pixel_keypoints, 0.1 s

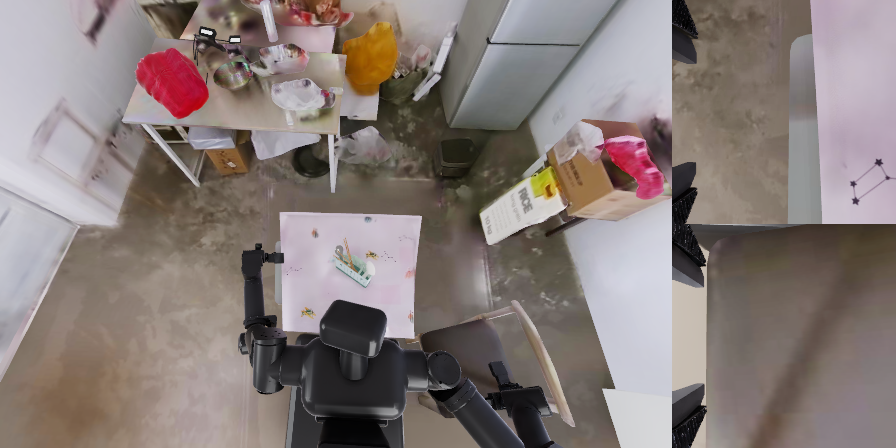R 612 729 1148, -6 52 85, 99 -6 11, 82. L -393 186 1424, -17 18 97, 2 98 -18, 82. Camera 1889, -1 -43 -90

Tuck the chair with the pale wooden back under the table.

R667771497640775493662771494 L422552500424569500425539500
